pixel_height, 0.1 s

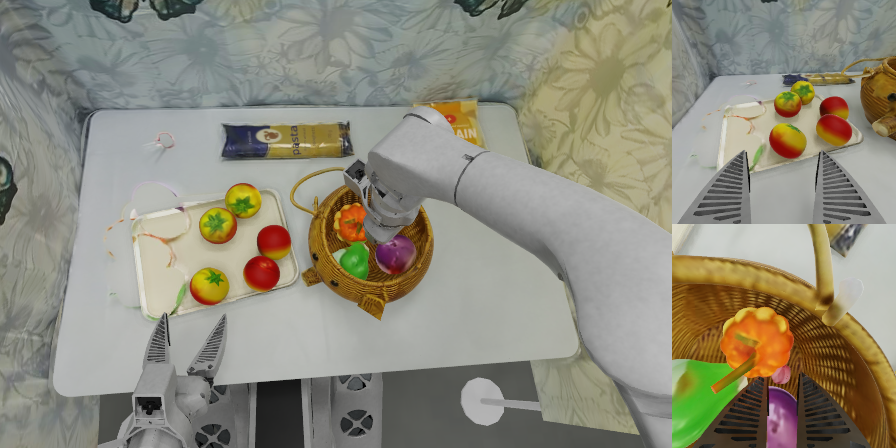R 165 789 294, 12 98 12, 70 -17 69, 38. L -181 749 100, 1 54 84, 100 0 -1, 90. Camera 829, 8 93 36, 100 -9 0

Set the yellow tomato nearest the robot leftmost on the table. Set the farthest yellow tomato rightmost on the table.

R383230049500500500501 L194322081500500500501
